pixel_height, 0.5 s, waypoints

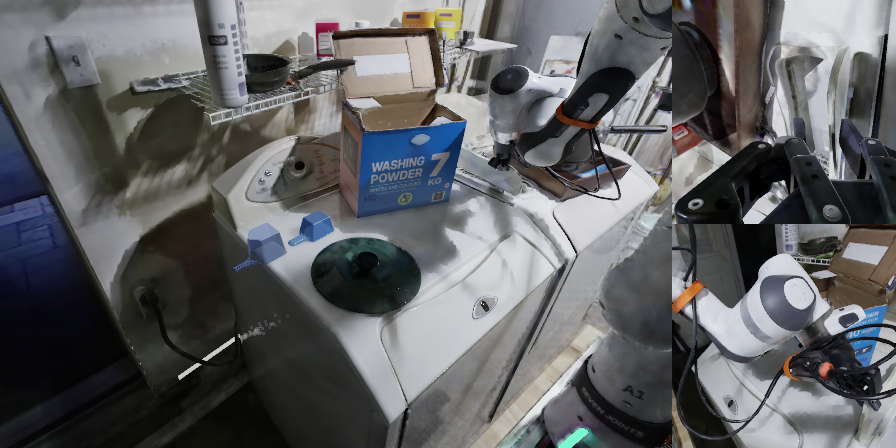R 484 442 930, 41 76 51, -67 63 -39, 32. Camera 558, 0 57 82, 100 -1 0

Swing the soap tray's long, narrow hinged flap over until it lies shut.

R524155108480513504499
